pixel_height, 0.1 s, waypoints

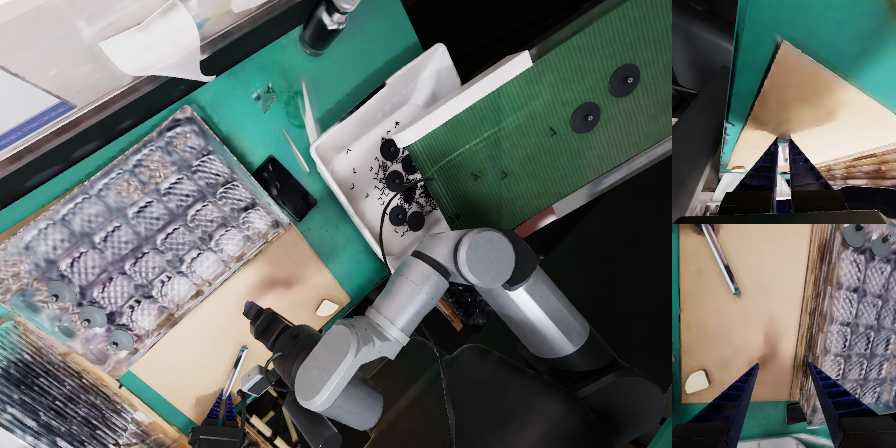R 62 611 -273, -28 96 -5, -71 -18 68, 71. L -20 735 -532, 18 89 41, -91 0 40, 16. Camera 753, 35 93 -14, 93 -36 0

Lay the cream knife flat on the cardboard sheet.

R261314141499499499501 L224399017499499500484
